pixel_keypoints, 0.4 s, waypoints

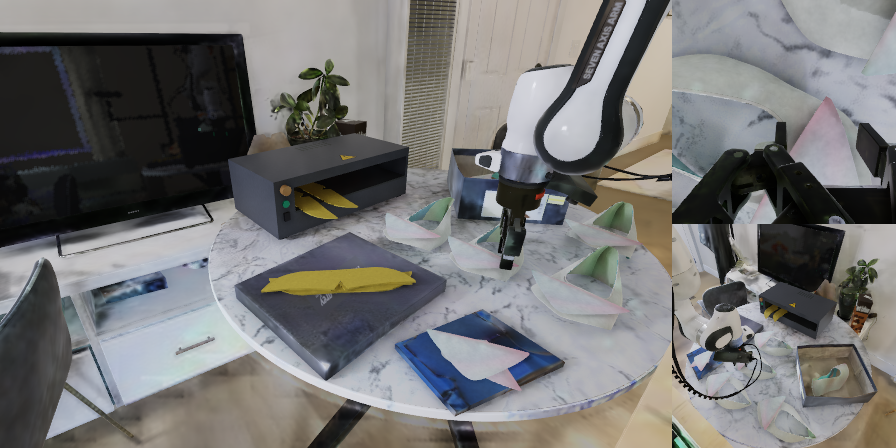R 334 65 715, 2 89 45, -33 43 -84, 56. Camera 445, -2 -89 -45

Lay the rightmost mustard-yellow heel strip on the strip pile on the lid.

R682408460668486465668511463
